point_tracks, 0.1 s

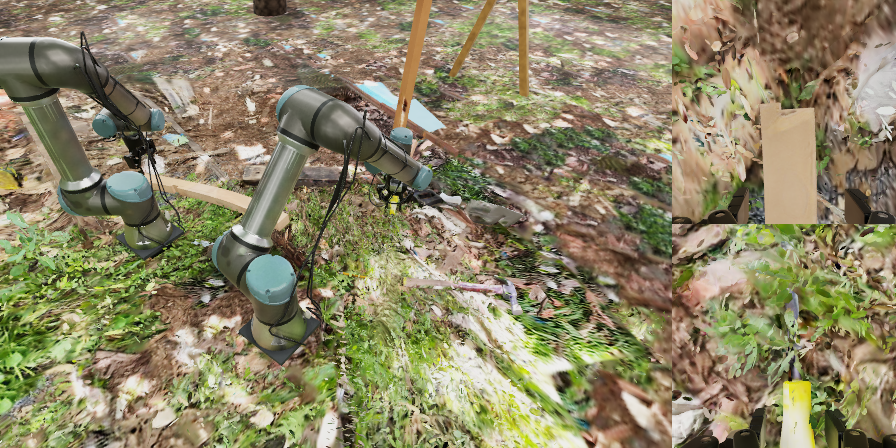R 220 -66 1571, 0 74 67, -98 -13 15, 46. L -759 -226 1657, 7 73 68, 33 -67 67, 71. Camera 1040, 0 -74 -67
0: (396.6, 181.4, 1.490)
1: (402.2, 207.9, 1.566)
2: (385.0, 205.7, 1.576)
10: (135.8, 142.5, 1.574)
11: (154.9, 161.7, 1.687)
12: (140.5, 174.7, 1.626)

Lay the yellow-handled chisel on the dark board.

0: (396.1, 182.3, 1.493)
1: (401.6, 208.7, 1.569)
2: (384.8, 206.6, 1.579)
10: (135.8, 142.4, 1.574)
11: (154.9, 161.7, 1.687)
12: (140.5, 174.7, 1.626)
